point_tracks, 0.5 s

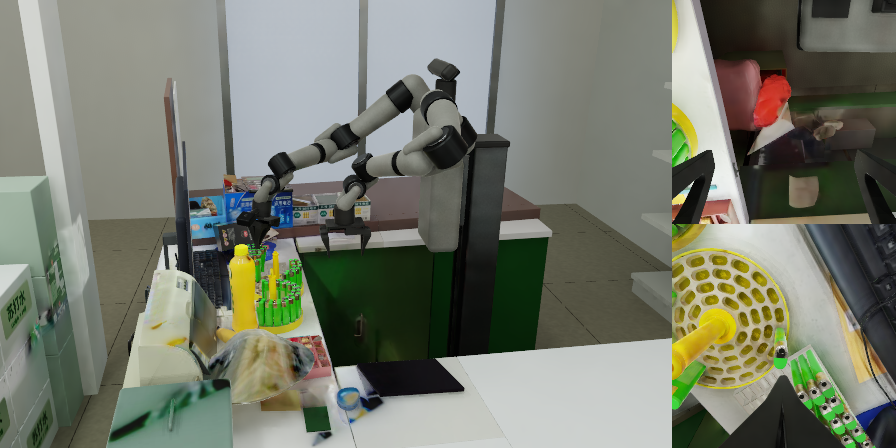R -231 63 1865, -12 98 18, -93 -18 33, 0. L 27 79 1757, 3 94 34, 99 -7 10, 89. Camera 830, 0 -94 -34
0: (261.8, 205.4, 1.844)
1: (260.7, 246.0, 1.862)
2: (254.7, 244.7, 1.869)
10: (344.4, 211.4, 1.716)
11: (365.0, 250.9, 1.762)
12: (326.0, 253.8, 1.751)

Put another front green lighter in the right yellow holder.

0: (265.0, 199.4, 1.888)
1: (264.2, 238.0, 1.920)
2: (257.7, 237.1, 1.920)
